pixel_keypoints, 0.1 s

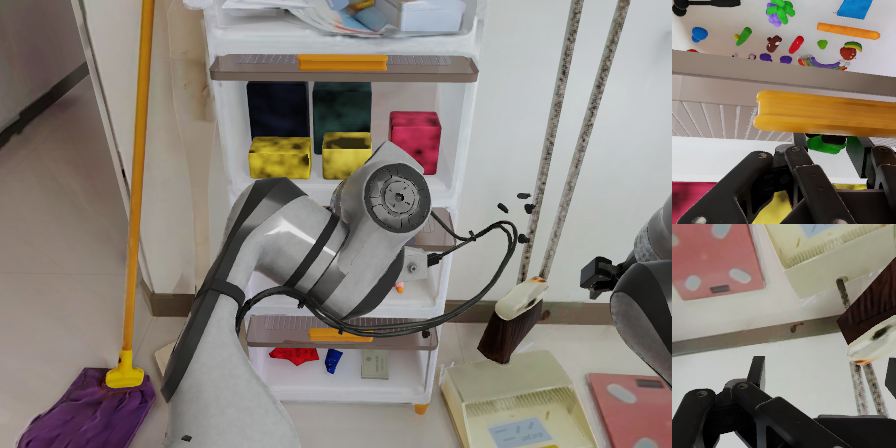R 427 111 795, 14 44 88, -96 -15 23, 89. L 12 -14 858, -14 3 99, -98 11 -15, 37. Camera 947, 0 -83 -56

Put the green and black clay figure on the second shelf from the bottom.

R819567500830623499747602501 L521480500492490500524483500
